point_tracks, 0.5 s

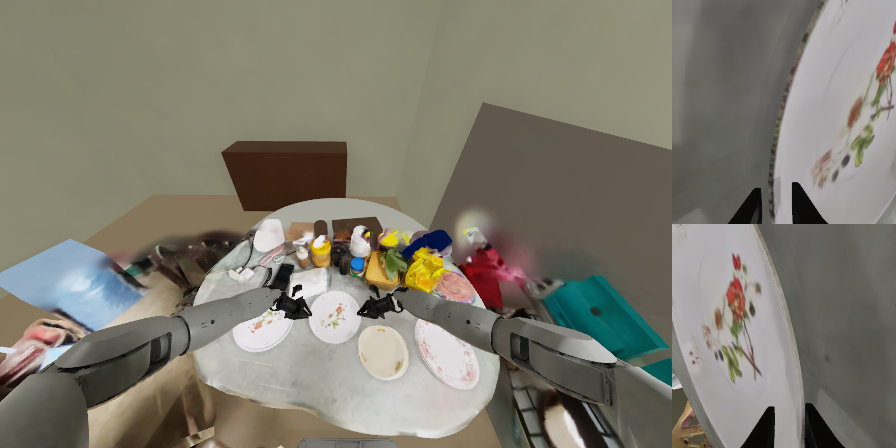R 109 401 843, -79 48 39, 61 60 51, 14. L -122 405 840, 67 58 46, 74 -51 -44, 14. Base. Camera 880, 0 -77 -64
0: (384.2, 305.2, 0.797)
1: (358.3, 312.0, 0.835)
2: (362.4, 314.8, 0.852)
10: (287.5, 304.4, 0.785)
11: (311.3, 313.6, 0.833)
12: (306.2, 315.9, 0.848)
base: (0.000, 0.000, 0.000)

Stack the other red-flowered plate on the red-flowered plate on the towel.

0: (390.7, 298.2, 0.768)
1: (362.8, 304.5, 0.806)
2: (368.6, 308.6, 0.828)
10: (275.9, 297.5, 0.754)
11: (302.7, 306.5, 0.798)
12: (295.9, 309.9, 0.819)
base: (0.000, 0.000, -0.002)
